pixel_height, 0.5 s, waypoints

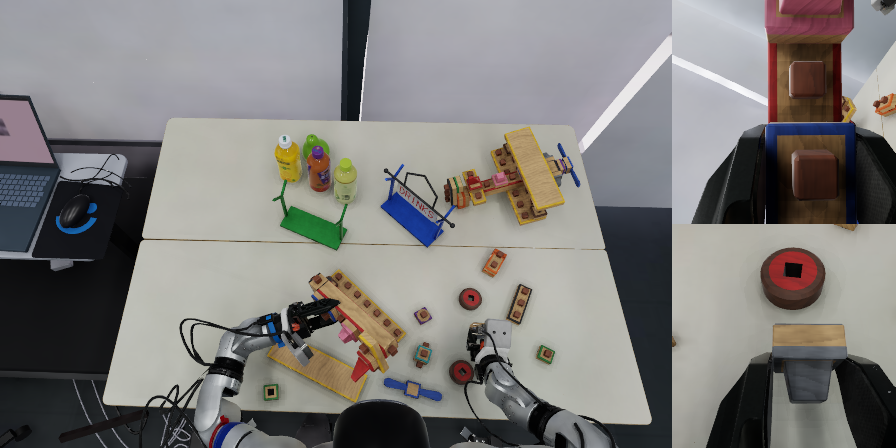R 303 991 223, 4 64 77, 100 4 -9, 31. L -10 828 230, 95 -21 24, 28 91 -30, 31. Camera 1048, -1 90 44, 100 2 0

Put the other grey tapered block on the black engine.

R468327067501492505485 L335306219527511534485
